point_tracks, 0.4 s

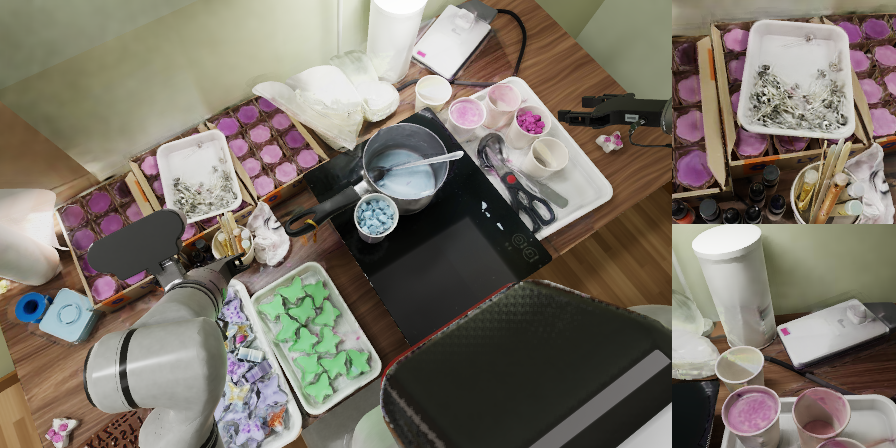R 411 -194 697, -44 -29 85, 84 -47 27, 53. L -171 60 626, -11 -13 99, 92 -38 5, 0. Camera 773, 0 -32 -95
0: (657.5, 113.2, 0.595)
1: (564.4, 117.6, 0.687)
2: (593.6, 100.6, 0.707)
10: (207.5, 284.9, 0.507)
11: (229.3, 260.8, 0.626)
12: (217.0, 265.9, 0.625)

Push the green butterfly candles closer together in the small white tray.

0: (697.1, 133.8, 0.626)
1: (608.3, 144.7, 0.734)
2: (639.9, 132.5, 0.748)
10: (289.9, 302.7, 0.528)
11: (299.5, 292.3, 0.649)
12: (288.0, 297.9, 0.647)
